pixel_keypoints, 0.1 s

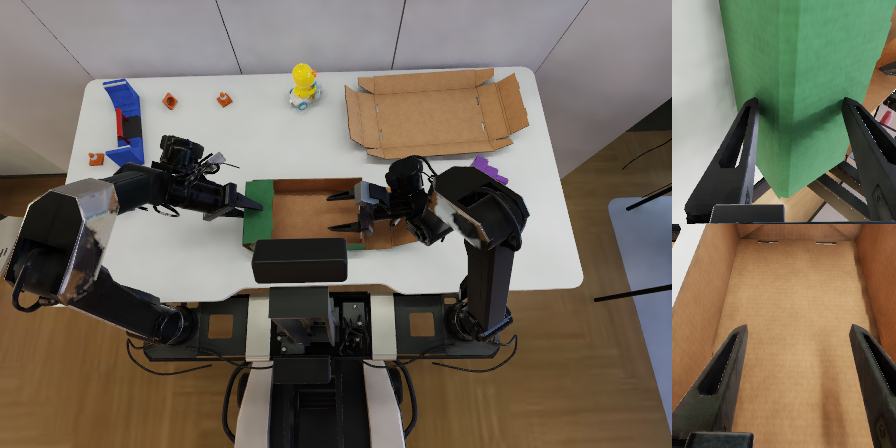R -4 -24 811, -95 12 28, -3 -95 31, 64. L -186 -29 802, 71 20 68, 71 -25 -66, 52. Camera 820, 0 -31 -95

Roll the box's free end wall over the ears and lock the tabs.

R552474503498510504497460502 L371456479429475503409485489
